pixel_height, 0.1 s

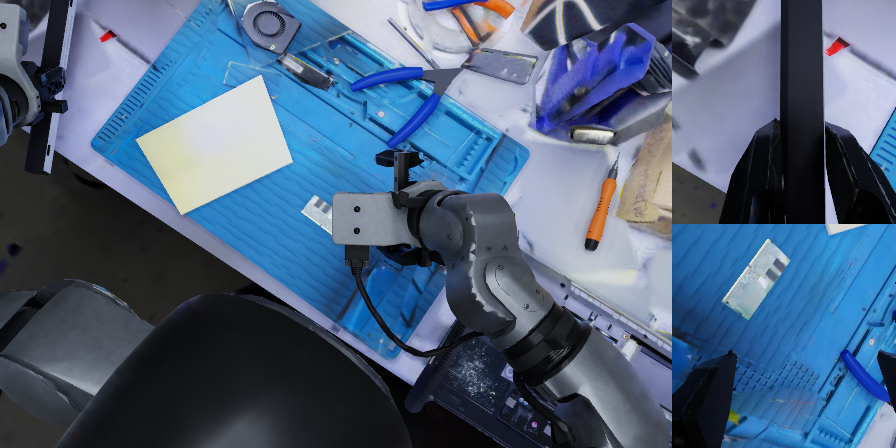R 49 668 132, -37 87 32, -1 -35 94, 79. L -330 692 285, 4 80 60, 100 0 -7, 22. Camera 752, 0 99 16, 100 0 0

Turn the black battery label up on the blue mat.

R386195090502495496461 L071078063498508489478
